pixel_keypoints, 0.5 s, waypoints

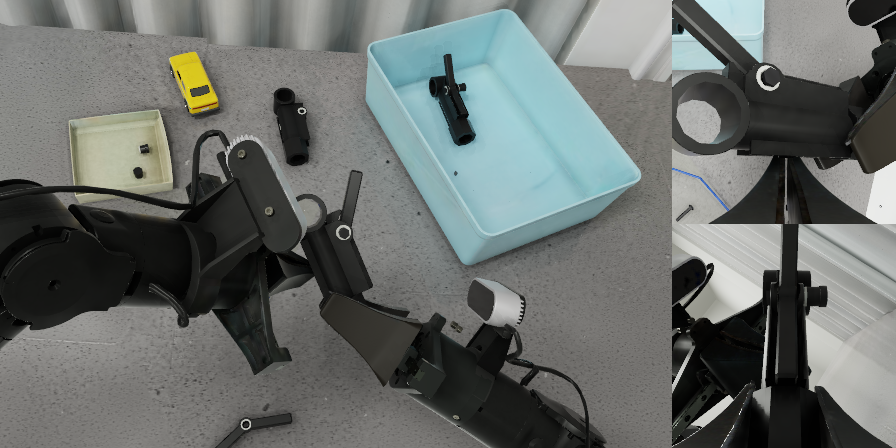R 7 69 513, -83 -54 -8, -7 -4 100, 30. L -35 39 506, 59 12 80, 40 82 -42, 0. Camera 714, 11 -50 -86

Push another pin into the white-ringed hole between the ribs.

R630749496506642524504635466 L339554501
